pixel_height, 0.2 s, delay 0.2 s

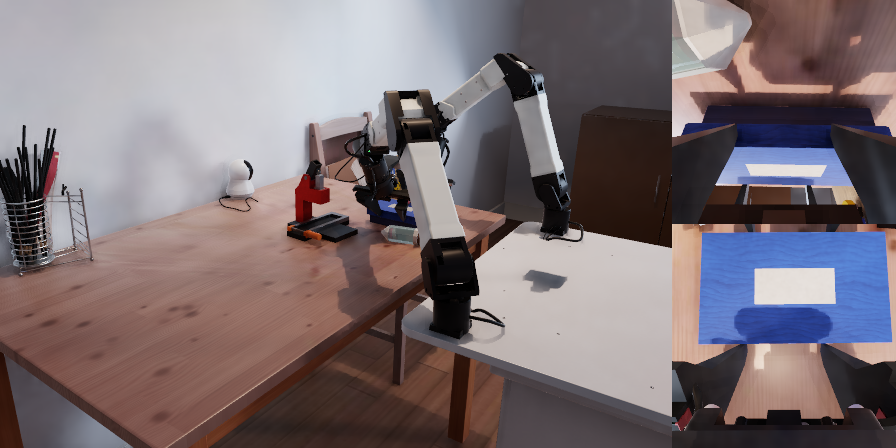R 220 461 1486, -29 88 -38, -80 -1 61, 69. L 143 460 1395, 31 86 40, -80 2 60, 70. Camera 502, 0 33 94, 100 -1 0

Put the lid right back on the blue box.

R418203043496499502501 L389215041502500499501
